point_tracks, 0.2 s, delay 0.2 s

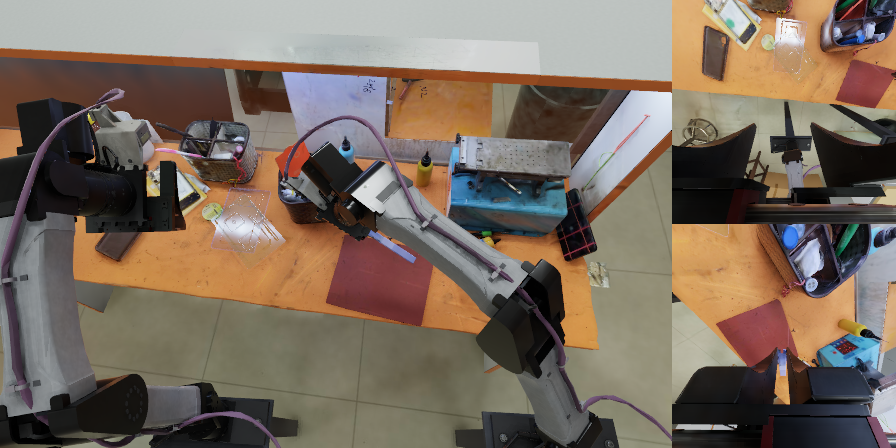R 45 1 790, -11 8 99, 52 -84 12, 13. L -291 -4 645, 11 -1 99, 99 -2 -11, 87. Camera 854, -8 -45 -89
0: (370.8, 219.2, 0.671)
1: (354.4, 231.7, 0.788)
2: (363.1, 217.5, 0.792)
10: (102.5, 221.8, 0.526)
11: (185.9, 221.2, 0.640)
12: (122.7, 222.3, 0.651)

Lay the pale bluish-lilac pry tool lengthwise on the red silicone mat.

0: (367.8, 223.9, 0.714)
1: (360.6, 248.7, 0.823)
2: (363.8, 240.0, 0.830)
10: (102.5, 221.8, 0.526)
11: (185.9, 221.1, 0.639)
12: (122.7, 222.2, 0.651)
